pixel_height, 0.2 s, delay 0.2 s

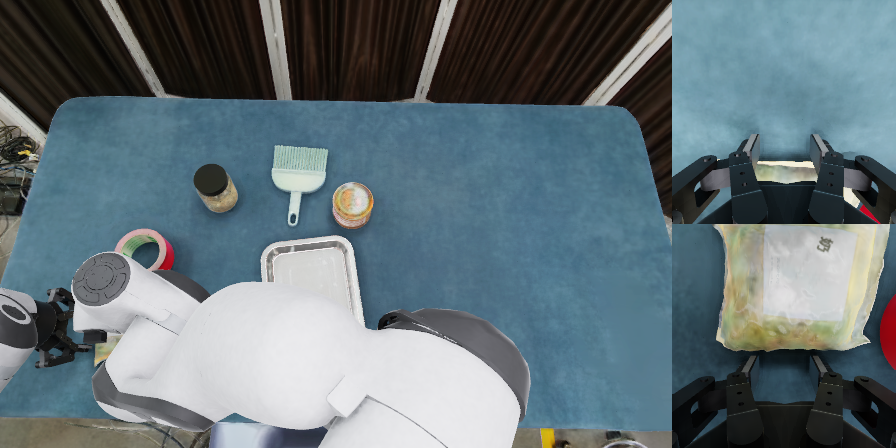R -328 829 115, -14 99 -3, -12 1 99, 46. L -474 831 101, 17 98 1, -9 0 100, 46. Camera 849, 1 93 36, 100 -1 0

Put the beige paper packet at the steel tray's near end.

R160322018501503501501 L082330019500499500499
